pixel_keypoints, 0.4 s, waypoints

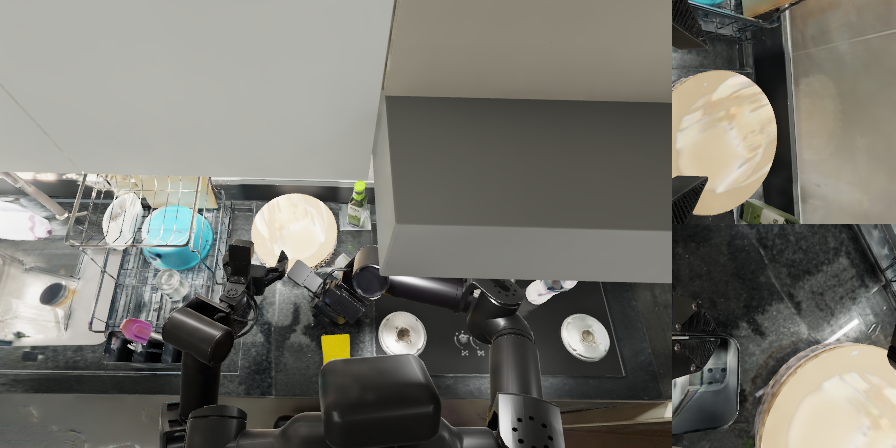R -52 207 1211, -26 17 95, 58 -76 30, 3. L -188 62 1152, 10 -47 88, 99 13 -5, 103. Camera 1279, 1 -43 -90

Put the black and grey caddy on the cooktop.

R504609473491614477494607475
